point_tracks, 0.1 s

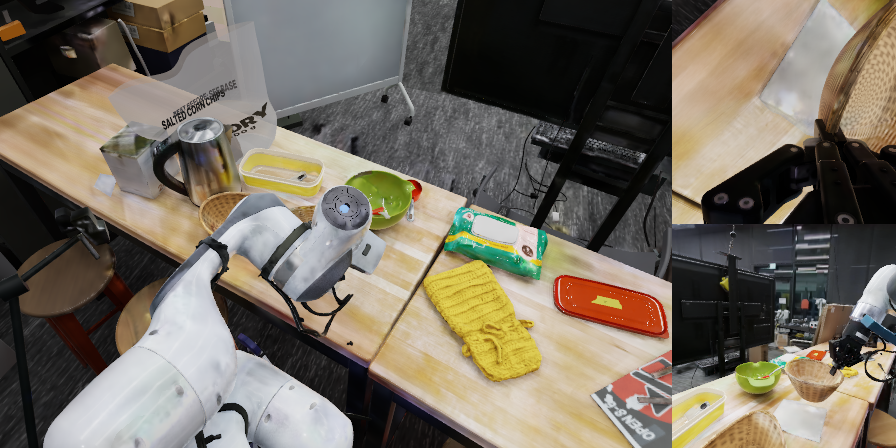R -21 75 919, -11 29 95, -29 -92 25, 4. Camera 860, 0 -69 -73
0: (331.7, 245.3, 0.805)
1: (327.8, 264.2, 0.916)
2: (324.6, 253.7, 0.922)

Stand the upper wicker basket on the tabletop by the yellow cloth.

0: (354.9, 257.3, 0.786)
1: (348.0, 274.5, 0.898)
2: (344.6, 265.4, 0.903)
